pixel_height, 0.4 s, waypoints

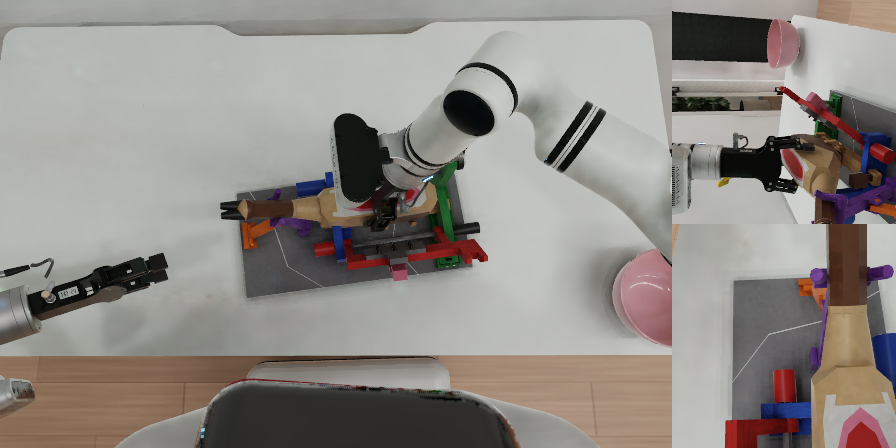R 35 724 195, -27 96 -4, -14 0 99, 58. L -239 641 84, 87 33 36, -31 95 -11, 58. Camera 861, -2 98 22, 100 2 0

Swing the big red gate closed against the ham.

R410170241497551492501 L154271220500500500501
